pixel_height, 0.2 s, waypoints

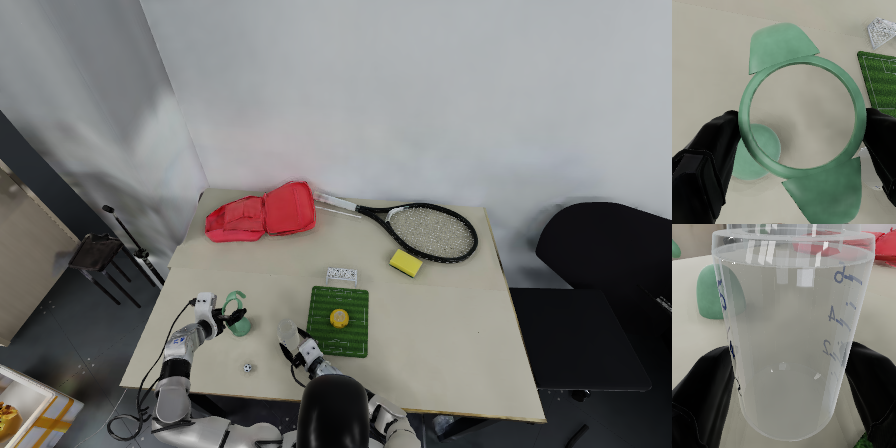R -115 996 362, -71 7 70, 70 1 72, 59. L -281 911 409, 38 59 71, 91 -36 -18, 62. Camera 1042, 2 78 63, 100 -2 0

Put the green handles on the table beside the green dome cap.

R290339046500500500459 L231308134504497493459
